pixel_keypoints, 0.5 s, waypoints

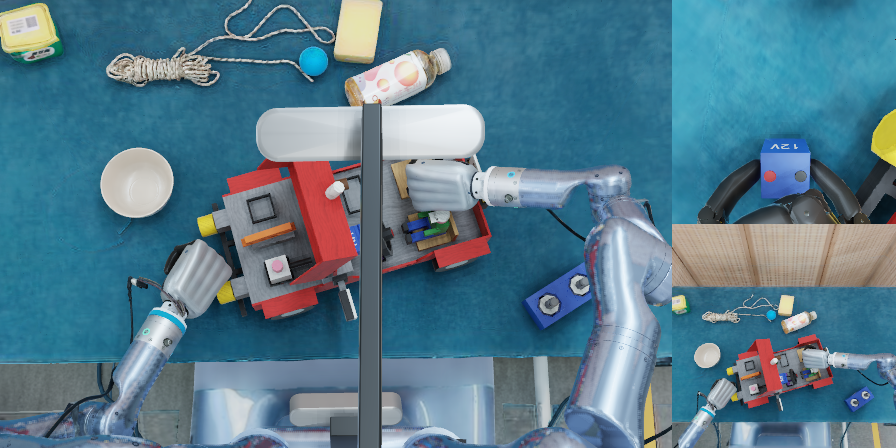R 158 -77 1331, 16 3 99, -96 22 15, 6, tips -26 101 103, -49 107 128, -53 87 95, -55 85 65, -70 83 53. L -229 75 1334, -13 13 98, 69 -70 18, 31, tips 22 99 117, 44 120 138, 38 76 82, 48 75 63, 62 70 51. Camera 1346, 0 -25 -97

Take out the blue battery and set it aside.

R595418500604427500593430500t500500500i500500500 L355563506363565503354578507t500500500
